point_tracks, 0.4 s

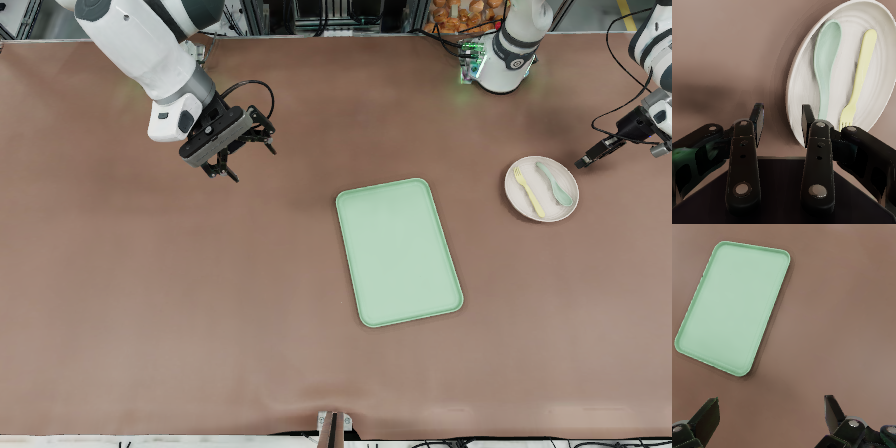R -161 -116 715, 38 46 80, -81 58 5, 86. L 675 -167 976, -42 52 74, -77 22 -59, 35. Camera 937, -2 -34 -94
0: (216.2, 125.2, 0.619)
1: (276.5, 150.7, 0.712)
2: (234.3, 181.8, 0.717)
10: (628.1, 131.6, 0.887)
11: (579.1, 163.9, 0.960)
12: (586.4, 161.6, 0.992)

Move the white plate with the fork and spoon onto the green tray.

0: (216.2, 125.3, 0.619)
1: (276.5, 150.7, 0.712)
2: (234.2, 181.8, 0.717)
10: (615.7, 141.3, 0.902)
11: (568.8, 172.1, 0.977)
12: (575.3, 169.9, 1.005)
